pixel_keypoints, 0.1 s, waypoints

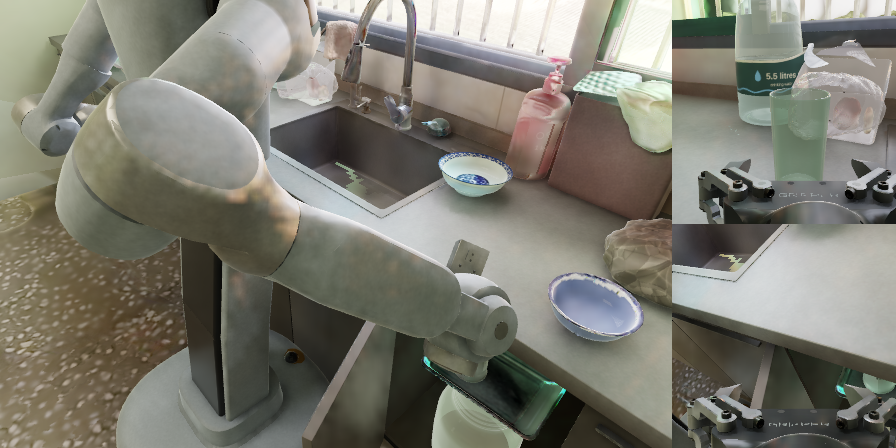R 142 130 787, 1 10 99, 92 39 -5, 101. L -283 -406 1450, 40 -36 84, 91 24 -34, 102. Camera 596, 0 -81 -59

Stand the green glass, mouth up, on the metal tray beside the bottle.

R595618500547589500614632500 L393319507431316507399308507
